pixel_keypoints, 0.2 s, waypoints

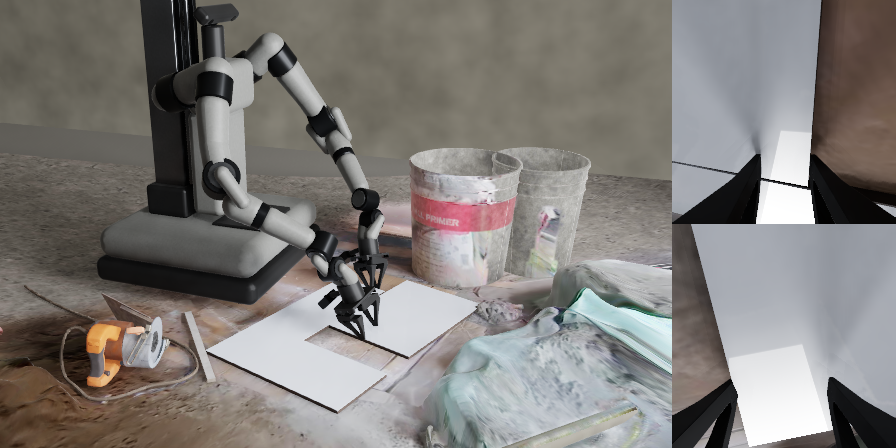R 79 259 1776, 39 88 27, 56 -46 69, 57. L 105 176 2015, 12 99 -4, 66 -5 75, 30. Camera 875, 0 -94 -34

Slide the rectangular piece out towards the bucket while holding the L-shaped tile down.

R521583513534655517548630513 L531532502542593505530597502
